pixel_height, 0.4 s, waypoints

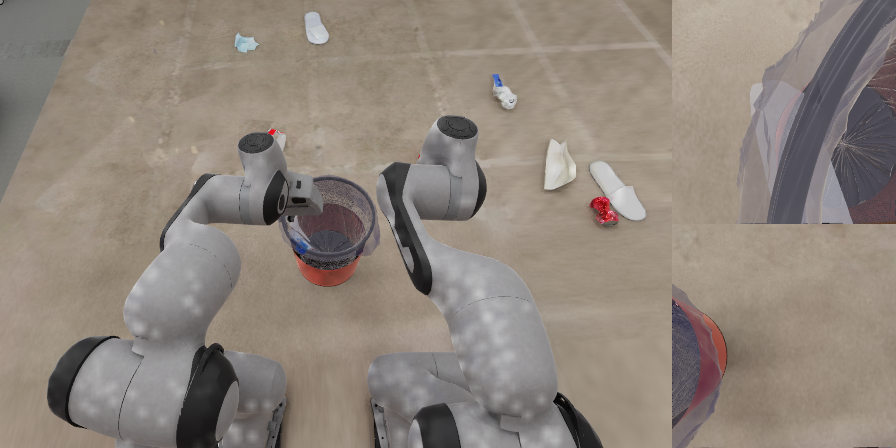R 199 759 498, -4 100 4, 100 4 -2, 47. L -121 841 529, 10 99 1, 99 -10 -4, 9. Camera 1188, 1 85 52, 100 -1 0

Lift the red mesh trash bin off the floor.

R416196436496498504499 L308210349498496500491
